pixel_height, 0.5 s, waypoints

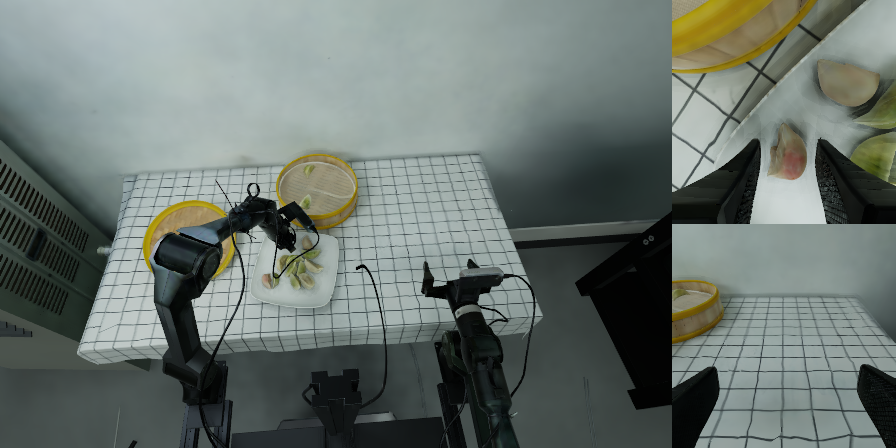R 257 758 376, -5 27 96, 100 -1 6, 99. L -165 877 526, 10 97 21, 61 11 -78, 37. Camera 916, -1 83 55, 100 2 0

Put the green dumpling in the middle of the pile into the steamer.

R448266158 L283237062496503503499
